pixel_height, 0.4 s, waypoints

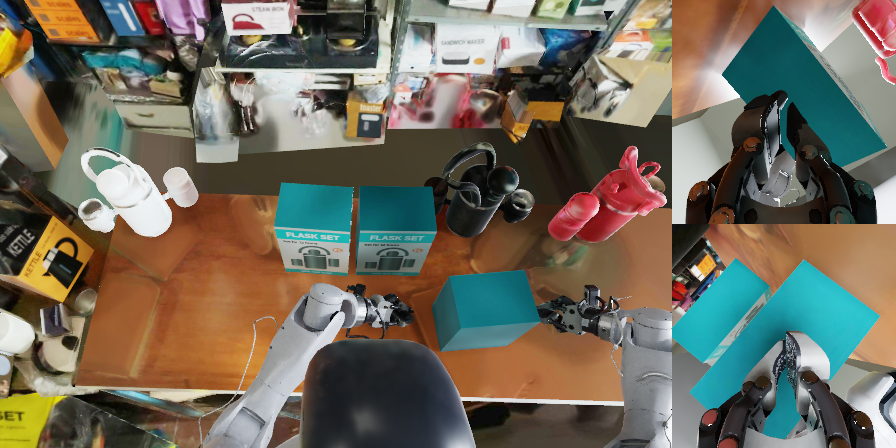R 507 1098 350, -69 58 43, 7 64 -76, 0. L 180 1100 343, 87 49 12, 25 -63 73, 0. Camera 1210, 0 88 47, 100 0 0

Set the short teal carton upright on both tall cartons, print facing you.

R536309107500500500500 L425317109462488515500
